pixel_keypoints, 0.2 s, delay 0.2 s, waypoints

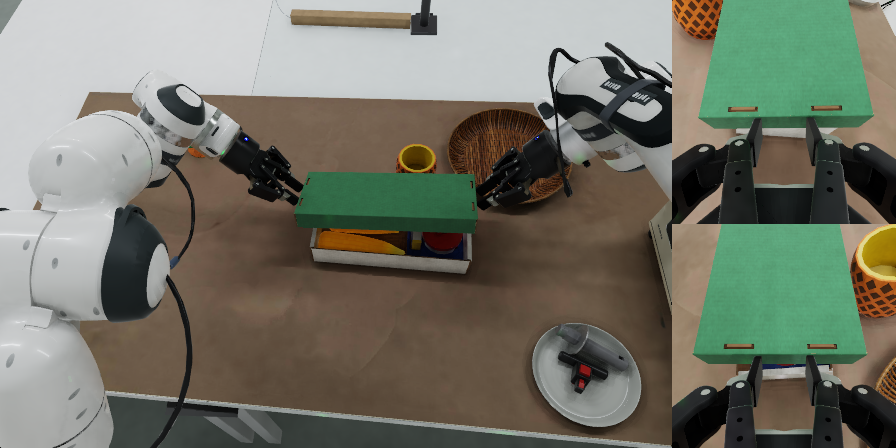R 283 -52 959, -63 50 60, 16 -66 73, 40. L -83 -63 1025, 76 55 35, -16 68 -72, 40. Camera 949, -6 -52 -85

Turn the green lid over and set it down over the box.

R699411485646479491644452486 L416406488462472491467446487
